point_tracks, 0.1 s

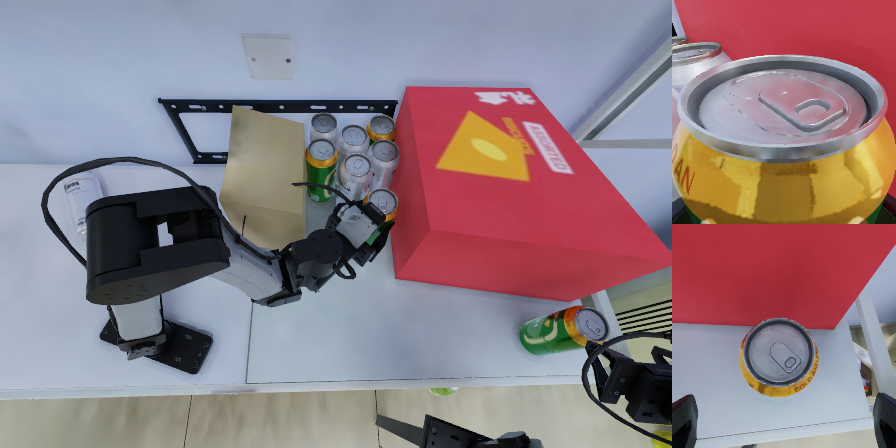R 410 181 475, 4 -33 94, 100 8 -1, 91. L 77 -17 657, 67 -57 47, 72 67 -21, 66. Camera 693, 6 -45 -89
0: (714.8, 430.0, 0.361)
1: (587.8, 349.7, 0.476)
2: (667.6, 356.2, 0.474)
10: (334.2, 253.0, 0.601)
11: (392.3, 229.9, 0.649)
12: (359.6, 200.6, 0.666)

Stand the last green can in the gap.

0: (708.7, 433.8, 0.368)
1: (583.9, 351.3, 0.478)
2: (660.7, 356.6, 0.481)
10: (333.9, 250.1, 0.587)
11: (387.4, 216.3, 0.626)
12: (369.6, 200.9, 0.637)
